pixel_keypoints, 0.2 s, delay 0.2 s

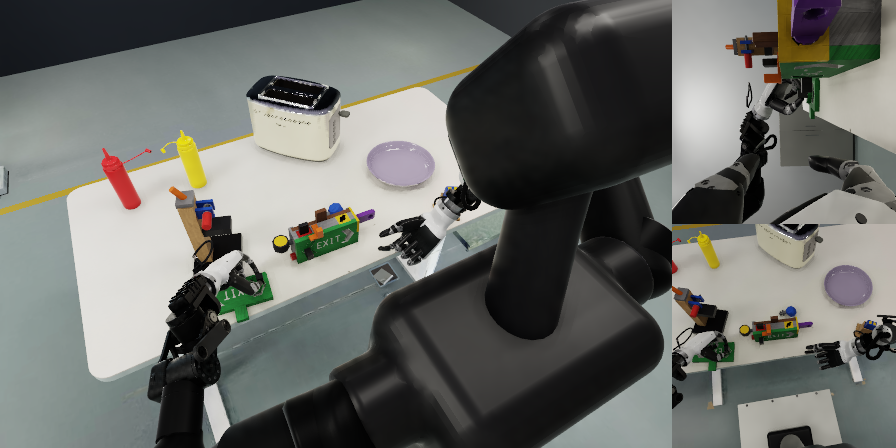R 102 40 937, -98 15 -13, 1 68 74, 37, tips -21 113 186, -21 170 203, -34 117 152, -55 123 145, -76 129 139. L -169 121 920, 72 28 63, -30 -69 65, 15, tips 21 137 171, 23 188 182, 30 145 130, 52 150 125, 74 154 119. Camera 811, 0 -66 -75

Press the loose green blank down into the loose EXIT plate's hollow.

R595514500546512498544540503i500500500 L375565503423577498425587508i500500500
